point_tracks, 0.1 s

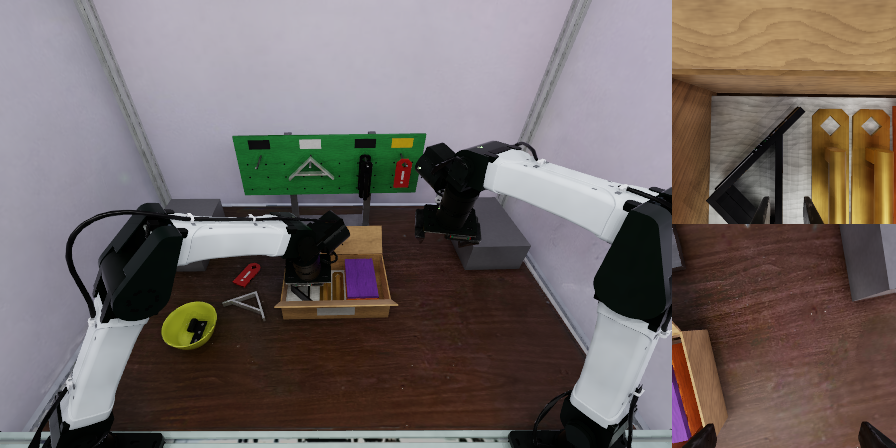R 236 38 709, 6 55 84, 99 10 -14, 84. L -63 136 781, -1 42 91, 100 -3 2, 20. Camera 664, 0 -77 -63
0: (454.0, 209.6, 0.609)
1: (417.1, 238.2, 0.716)
2: (464.3, 243.1, 0.702)
10: (307.0, 263.9, 0.672)
11: (318.6, 278.4, 0.781)
12: (302.6, 278.9, 0.780)

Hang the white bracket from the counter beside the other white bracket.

0: (454.1, 209.6, 0.609)
1: (417.2, 238.1, 0.716)
2: (464.2, 243.0, 0.702)
10: (300.3, 241.5, 0.629)
11: (313.0, 261.2, 0.737)
12: (295.6, 262.5, 0.735)
